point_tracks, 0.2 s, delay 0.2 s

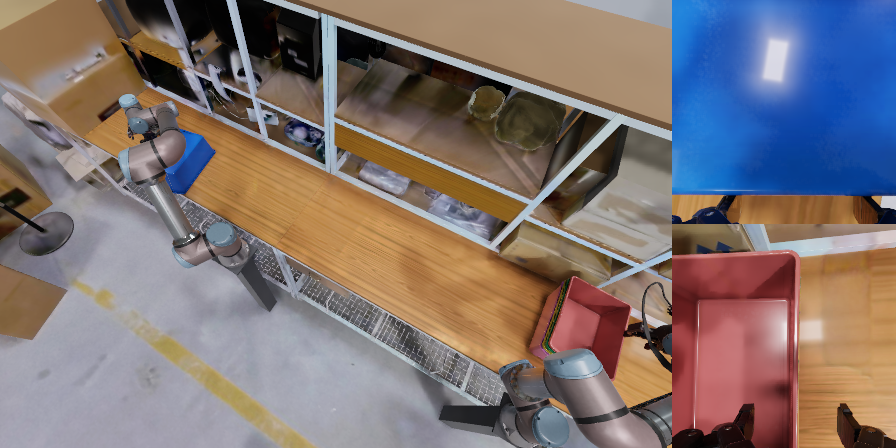R 1064 412 1157, -5 41 91, 82 54 -20, 68. L -965 -423 1786, 0 48 87, -36 82 -45, 88. Camera 1479, 0 -48 -88
0: (669.5, 337.3, 1.048)
1: (624.0, 332.9, 1.166)
2: (649.0, 348.0, 1.149)
10: (148.4, 130.5, 1.681)
11: (153.4, 153.7, 1.762)
12: (165.3, 139.7, 1.810)

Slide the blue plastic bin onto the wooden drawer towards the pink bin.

0: (669.5, 337.4, 1.048)
1: (624.0, 332.8, 1.166)
2: (649.2, 348.0, 1.148)
10: (154.1, 132.3, 1.674)
11: (158.9, 155.5, 1.755)
12: (170.7, 141.5, 1.803)
